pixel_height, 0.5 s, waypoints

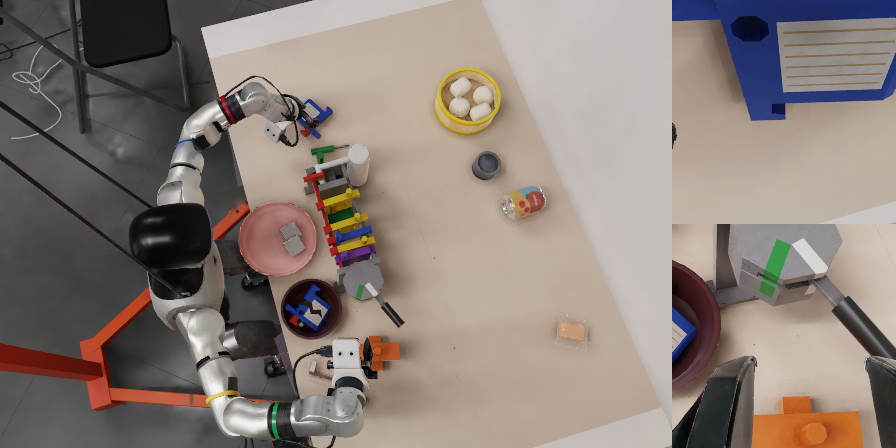R 41 1156 125, 14 62 77, 98 -20 -1, 35. L -83 1356 734, 38 84 38, -69 -1 72, 82. Camera 1413, 0 95 30, 100 0 0

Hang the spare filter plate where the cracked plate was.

R357343257500500500501 L305110065501500498501
